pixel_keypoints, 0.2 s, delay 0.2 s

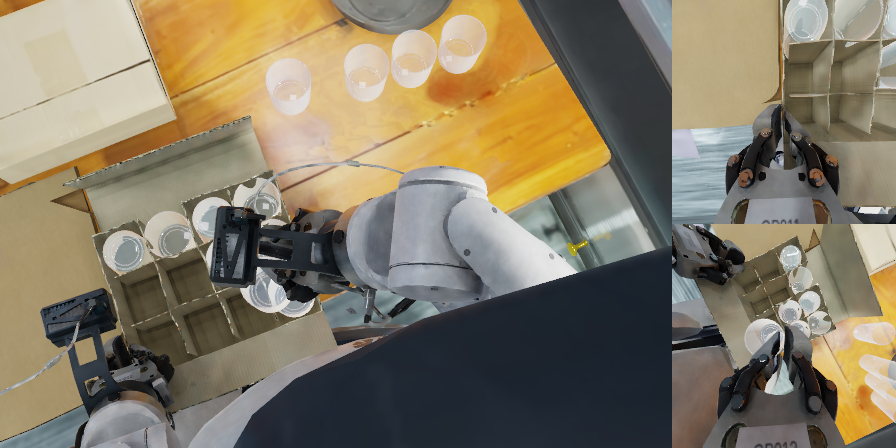R -69 37 948, -63 11 77, 8 -98 20, 4. L -226 142 1034, -18 -34 92, 94 -34 6, 2. Camera 1115, 0 -17 -98

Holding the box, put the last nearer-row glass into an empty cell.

R474568511403605509404578508 L295776500305687500290695500
